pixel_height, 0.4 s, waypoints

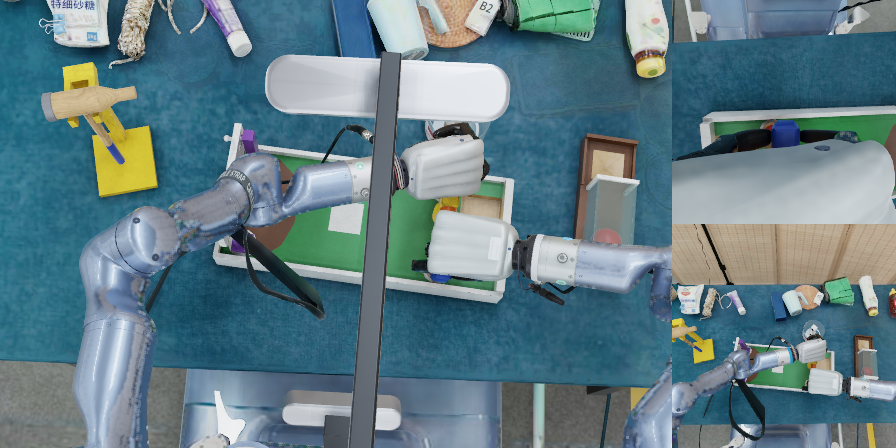R 145 1109 258, -21 97 -15, -97 -19 14, 26, tips -6 97 114, -23 116 144, -25 79 89, -39 79 74, -58 82 68. L 169 1108 431, 23 86 46, 97 -18 -15, 26, tips 3 96 120, 24 118 144, 24 77 86, 39 75 74, 56 75 66. Camera 1244, 0 96 28, 100 0 0

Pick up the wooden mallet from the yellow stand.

R442272135500500500521t499496506i500505501m500500500 L455154135500500500522t501497504i500507502
